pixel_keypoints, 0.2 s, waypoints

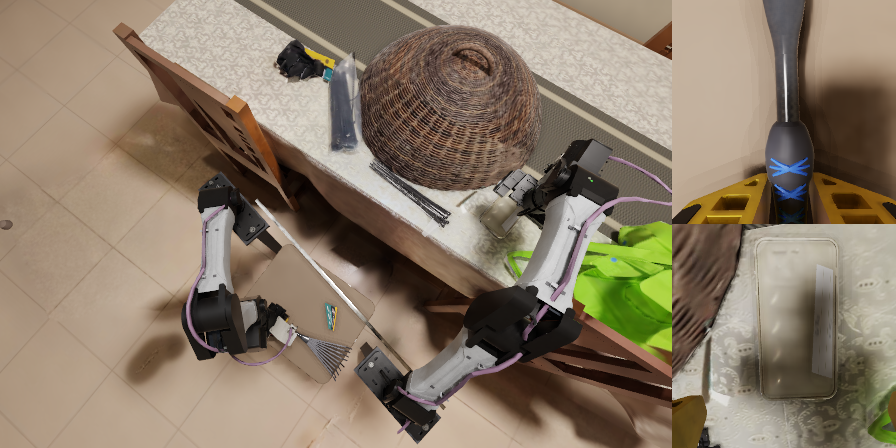R 434 -46 732, 19 4 98, 72 67 -17, 93. L -180 334 1045, 32 43 84, -53 82 -22, 20. Camera 809, 0 -24 -97

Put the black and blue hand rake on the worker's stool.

R707462500663447501705497499 L428635509443649511448638508
